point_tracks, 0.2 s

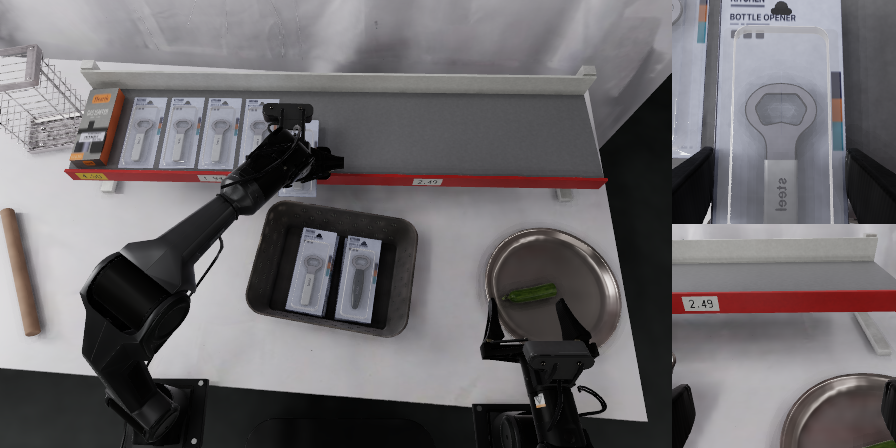R 298 130 704, 1 -82 58, 100 0 -2, 98. L -69 -110 830, 1 -9 100, 100 2 0, 67. Camera 881, -1 -40 -92
0: (547.2, 386.6, 0.635)
1: (488.9, 307.6, 0.705)
2: (565.5, 307.6, 0.703)
10: (291.7, 160.5, 0.710)
11: (322.3, 164.4, 0.830)
12: (274.6, 163.4, 0.830)

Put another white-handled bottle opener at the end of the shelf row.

0: (547.3, 386.5, 0.635)
1: (488.9, 307.6, 0.705)
2: (565.6, 307.6, 0.703)
10: (291.6, 159.3, 0.708)
11: (321.1, 162.9, 0.827)
12: (276.8, 162.0, 0.828)
